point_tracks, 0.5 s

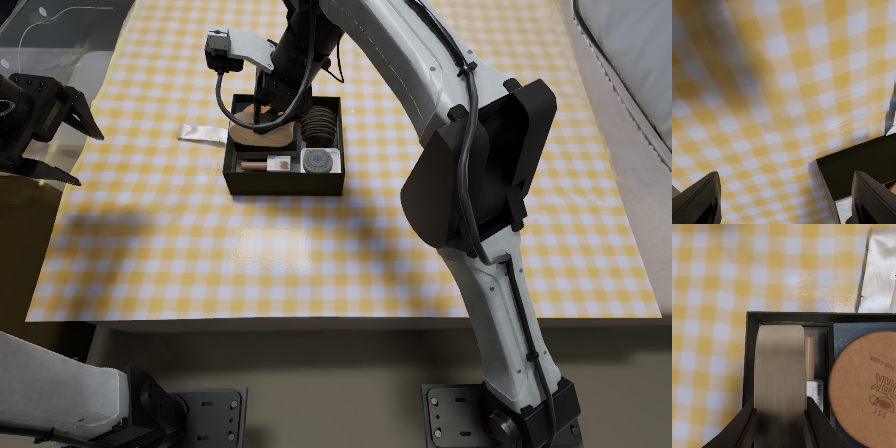R -107 -149 500, -56 48 68, -7 -84 53, 22. L -331 -88 449, 15 33 93, 25 -92 29, 66. Camera 551, 0 -41 -91
0: (302.3, 52.6, 0.418)
1: (260.8, 130.6, 0.489)
2: (262.0, 110.7, 0.511)
10: (-24.2, 92.7, 0.338)
11: (94.5, 128.2, 0.462)
12: (63.8, 185.9, 0.437)

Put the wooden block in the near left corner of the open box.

0: (296.6, 56.5, 0.425)
1: (255.3, 130.4, 0.496)
2: (256.8, 116.0, 0.513)
10: (-24.5, 92.6, 0.337)
11: (94.4, 127.9, 0.461)
12: (63.7, 185.7, 0.437)
